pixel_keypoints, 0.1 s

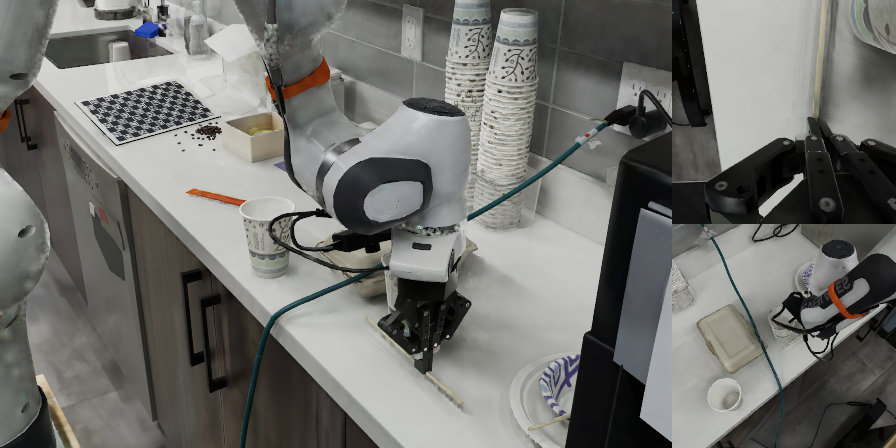R 112 178 977, 1 89 45, 86 -24 44, 4. Camera 620, 0 -90 -44

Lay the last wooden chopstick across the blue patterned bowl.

R587543476577671477589664476
